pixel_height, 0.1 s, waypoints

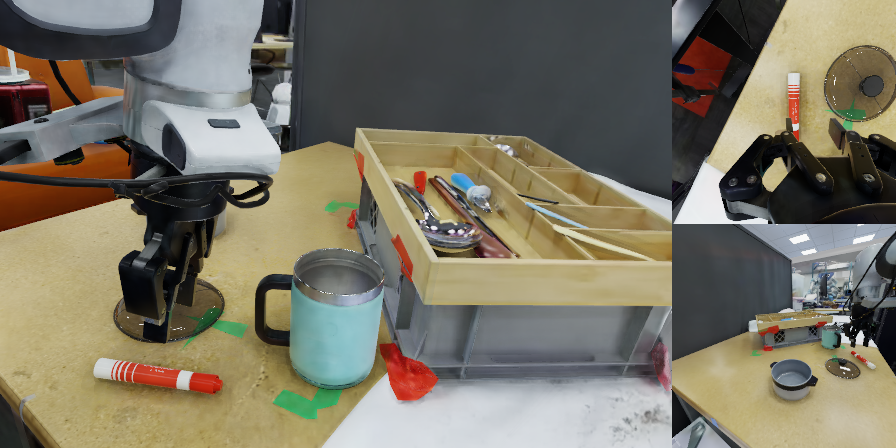R -132 270 350, -15 99 2, 12 0 99, 50. Camera 344, 3 43 90, 100 -8 0

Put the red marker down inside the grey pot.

R151318082500498503499
